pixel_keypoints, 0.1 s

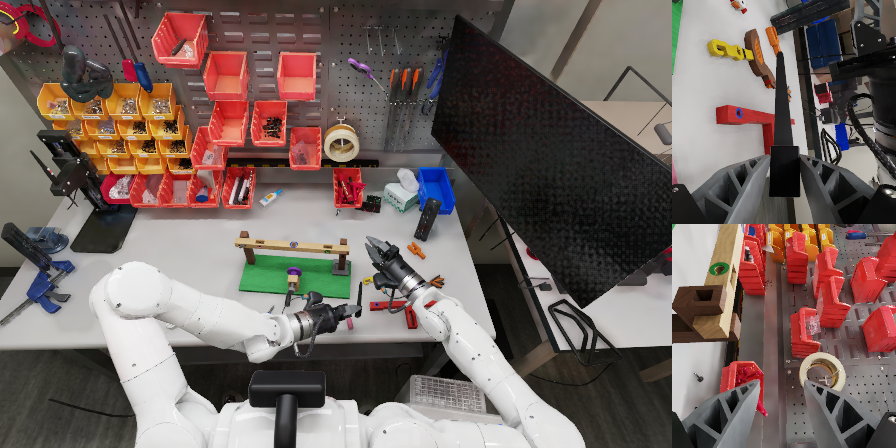R 102 53 1017, -62 -63 47, 6 -64 -77, 31. L 59 251 990, 84 -9 53, 43 -48 -76, 20. Camera 1046, 3 -62 -78

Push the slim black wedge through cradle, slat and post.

R563569500533533497536520503 L476639506515619503512623488
